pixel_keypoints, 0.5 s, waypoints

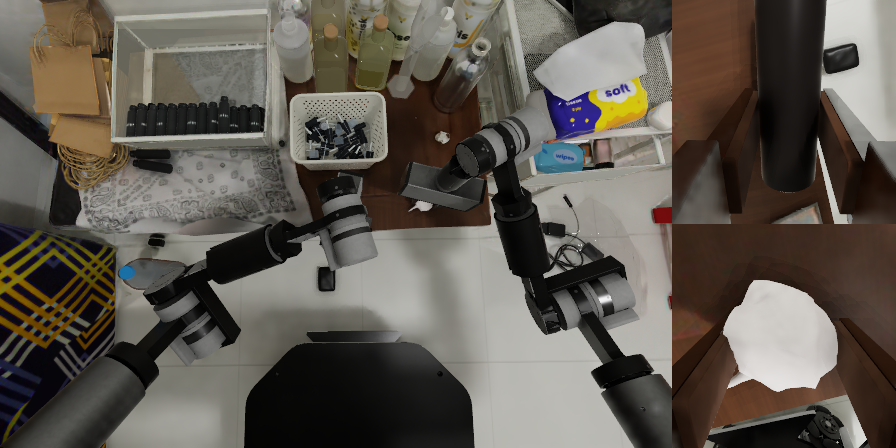R 197 -49 803, 1 16 99, 97 25 -5, 37. L 21 2 795, 7 17 98, -25 96 -15, 22. Base. Camera 816, 0 -15 -99

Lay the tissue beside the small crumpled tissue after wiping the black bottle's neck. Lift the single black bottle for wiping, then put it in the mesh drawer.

R622426283570438295579437311 L496416373525455374526441370 B500500500
